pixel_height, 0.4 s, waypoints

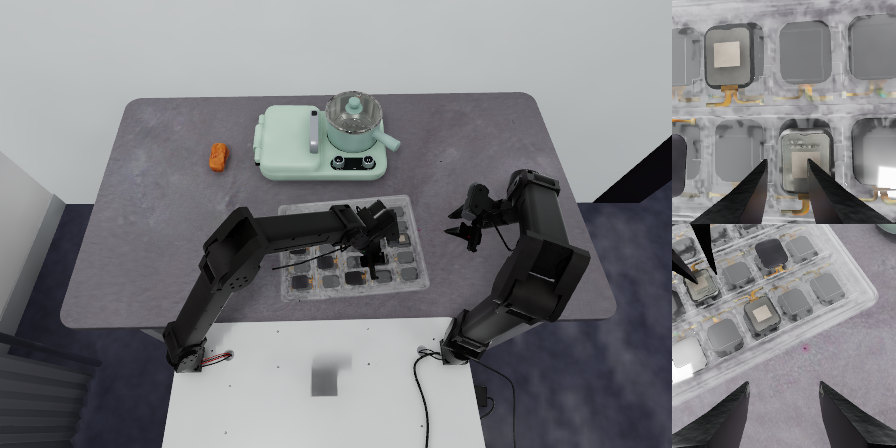R 296 790 433, -57 79 22, 37 0 93, 43. L 120 885 399, 38 91 15, 10 12 -99, 24. Camera 916, 1 88 48, 100 -2 0

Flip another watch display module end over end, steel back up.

R451224125500500500501 L375240059497499497499
